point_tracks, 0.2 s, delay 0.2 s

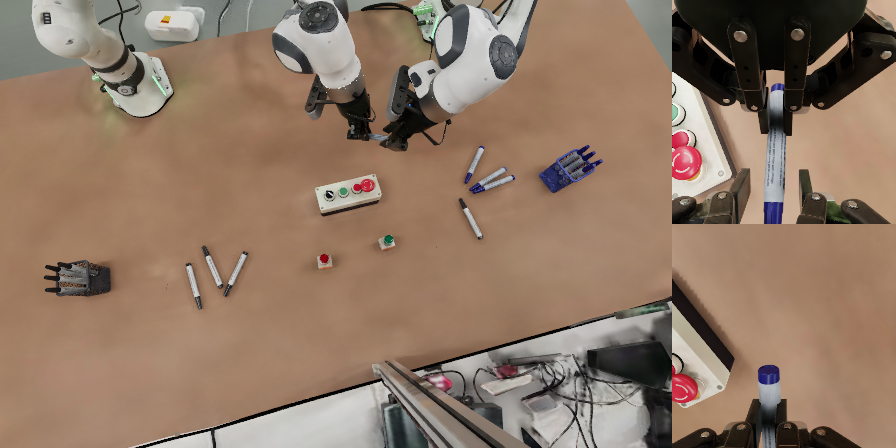R 78 -238 894, 31 33 89, 24 -93 27, 15. L 132 -227 882, -43 15 89, 22 -94 26, 40. Camera 951, 0 -27 -96
0: (353.6, 104.5, 0.787)
1: (364.2, 139.6, 0.889)
2: (367.0, 128.3, 0.898)
10: (416.0, 117.1, 0.775)
11: (388.7, 126.8, 0.890)
12: (384.5, 146.9, 0.875)

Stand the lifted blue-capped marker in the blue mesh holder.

0: (353.6, 104.4, 0.787)
1: (364.8, 137.2, 0.891)
2: (366.4, 130.7, 0.896)
10: (414.8, 118.1, 0.780)
11: (386.3, 134.2, 0.889)
12: (384.9, 141.0, 0.884)
